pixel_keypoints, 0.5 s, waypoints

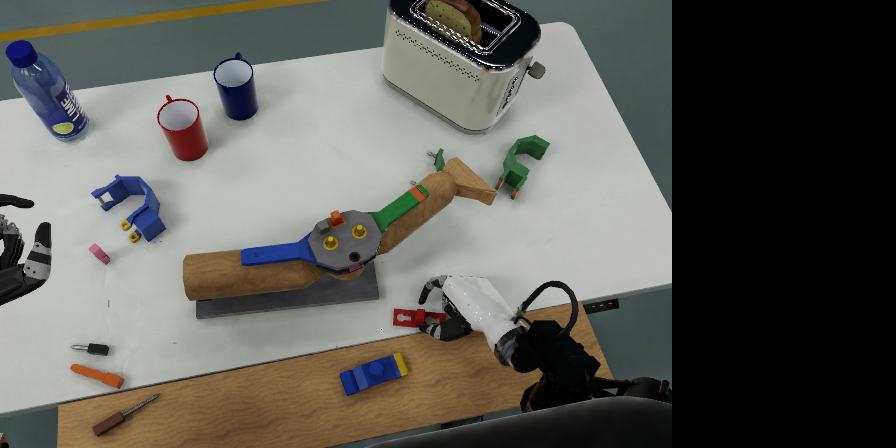R 133 139 877, -87 20 46, 2 -90 43, 32, tips -59 122 176, -65 177 194, -64 126 142, -82 132 131, -102 138 120. L -303 -8 573, 79 -61 2, -61 -79 1, 20, tips 20 126 183, 22 184 193, 28 136 142, 50 141 136, 71 145 129. Camera 867, 0 -46 -89

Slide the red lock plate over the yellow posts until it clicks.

R660620506584645513584626497t500505498i499491499 L123597500189462500217514500t500501500i500500500m500500500r500500500
